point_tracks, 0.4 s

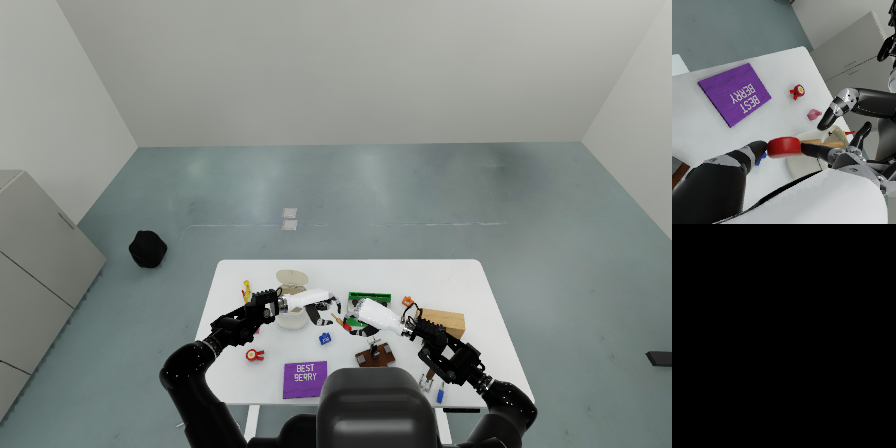R 37 325 1001, -81 51 28, -56 -82 -14, 28, tips -25 133 202, -32 178 214, -39 127 163, -60 130 156, -81 134 150. L -3 294 1009, 75 67 -2, 61 -67 41, 31, tips 28 111 189, 30 179 200, 37 127 148, 58 132 141, 79 136 135. Camera 1126, -3 -68 -73
0: (380.3, 310.9, 0.967)
1: (352.0, 333.3, 1.004)
2: (343.5, 321.5, 0.998)
3: (-0.025, 0.133, 0.202)
4: (-0.032, 0.178, 0.214)
5: (-0.039, 0.127, 0.163)
6: (-0.060, 0.130, 0.156)
7: (-0.081, 0.134, 0.150)
10: (306.8, 291.5, 1.010)
11: (339.9, 310.5, 1.019)
12: (330.0, 323.4, 0.998)
13: (0.028, 0.111, 0.189)
14: (0.030, 0.179, 0.200)
15: (0.037, 0.127, 0.148)
16: (0.058, 0.132, 0.141)
17: (0.079, 0.136, 0.135)

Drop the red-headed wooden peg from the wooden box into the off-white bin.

0: (380.3, 310.8, 0.967)
1: (349.5, 329.8, 1.003)
2: (346.0, 324.9, 1.000)
3: (-0.025, 0.132, 0.202)
10: (308.9, 293.5, 1.011)
11: (341.8, 312.8, 1.019)
12: (332.1, 325.3, 0.999)
